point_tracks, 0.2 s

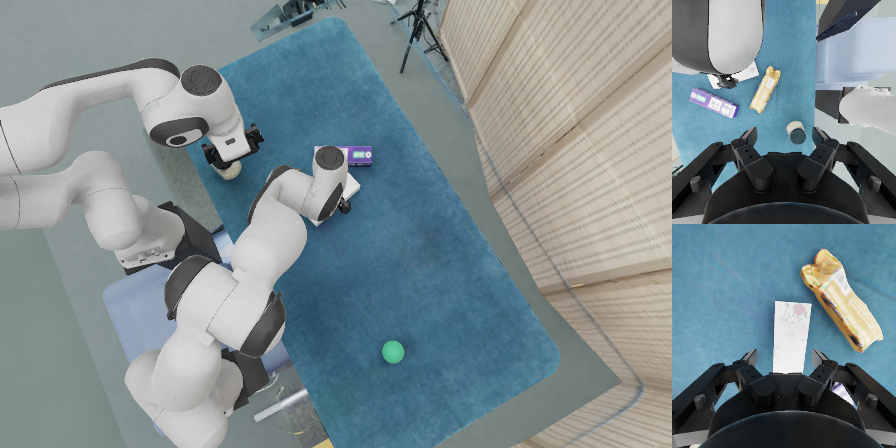R -16 -74 1312, 0 25 97, -72 -68 17, 85. L -250 -176 1089, -1 26 96, -90 41 -12, 85. Camera 1318, 0 -25 -97
0: (330.6, 187.2, 1.196)
1: (343.1, 211.5, 1.303)
2: (318.9, 188.9, 1.321)
10: (227.6, 133.5, 0.973)
11: (219.5, 163.6, 1.082)
12: (257.5, 147.5, 1.095)

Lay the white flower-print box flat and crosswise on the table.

0: (330.9, 185.0, 1.206)
1: (343.1, 209.5, 1.313)
2: (319.4, 186.7, 1.331)
